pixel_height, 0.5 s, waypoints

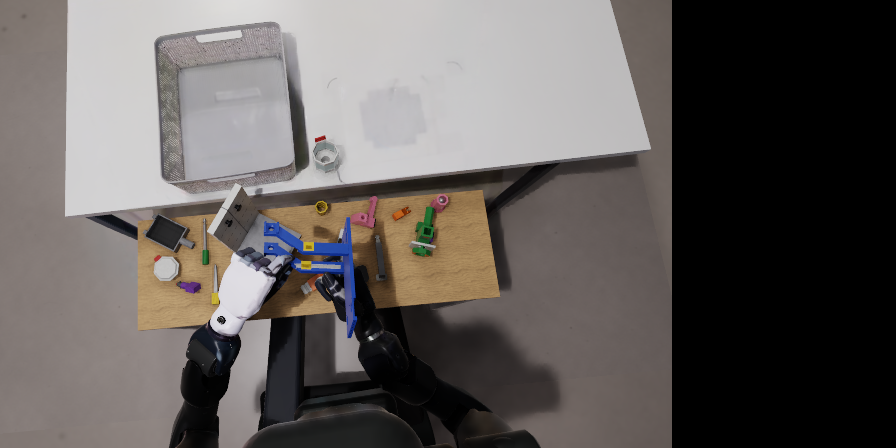R -21 826 113, -25 -88 40, -4 42 90, 20, tips -54 91 159, -59 133 171, -48 91 112, -66 101 104, -85 106 97. L -79 824 126, 69 37 62, 13 -91 40, 7, tips -5 101 161, -6 139 167, 13 109 112, 26 107 111, 47 108 113. Camera 1061, -1 97 22, 100 1 0

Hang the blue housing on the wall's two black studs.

R327270231500500501515t500498501i500504501m500500500 L293260237500500500493
